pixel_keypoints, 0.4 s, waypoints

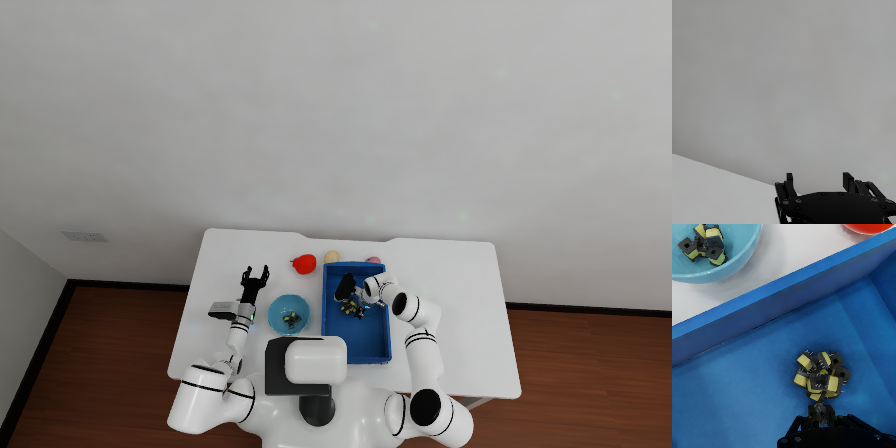R 86 315 1440, -10 43 90, 43 -79 43, 14. L -275 160 1391, 15 -80 58, 93 -9 -36, 62. Camera 1417, 1 -54 -84

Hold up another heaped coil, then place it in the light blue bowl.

R522590403516610413519604408
